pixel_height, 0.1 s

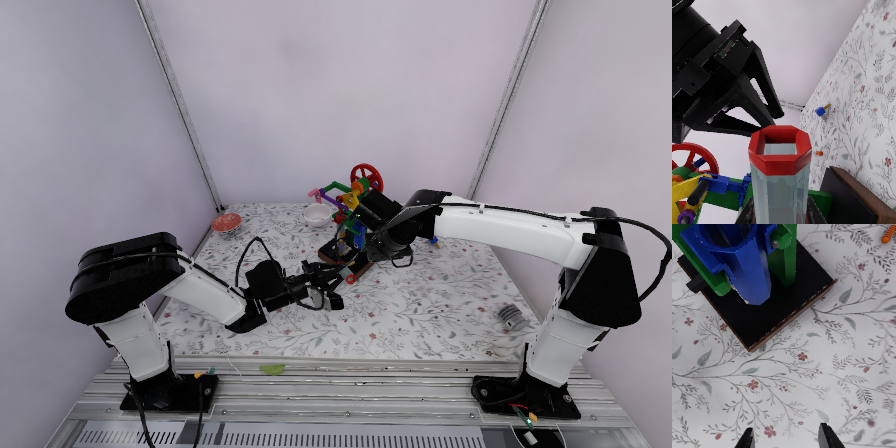R 107 471 451, -8 85 52, 99 0 15, 34. L 5 482 397, 91 0 42, 13 96 -27, 24. Camera 666, -1 64 77, 100 2 0

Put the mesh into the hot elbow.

R384247175508508500501 L341271185500500500476
